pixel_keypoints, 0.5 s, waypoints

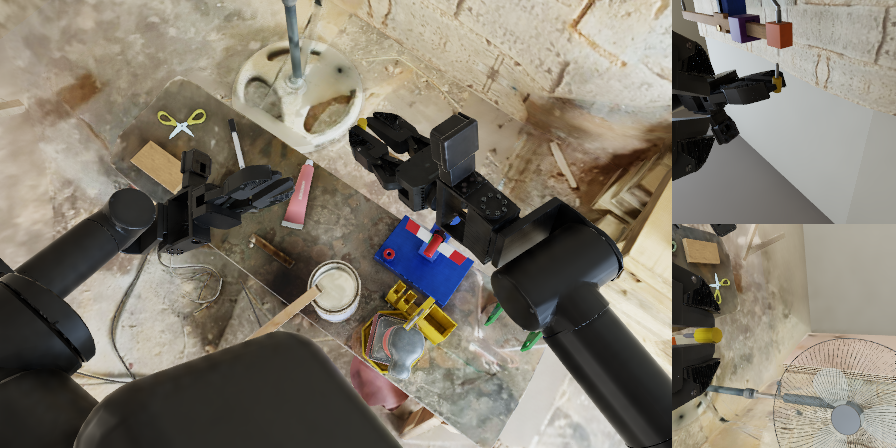R 45 -146 674, -58 -61 54, 80 -56 22, 14. L -90 -70 694, 84 -31 -45, -53 -24 -81, 19. Camera 995, 0 -36 -93

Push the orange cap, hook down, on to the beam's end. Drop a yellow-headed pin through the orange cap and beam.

R591412508534359518543350514 L386479538436463546451466555
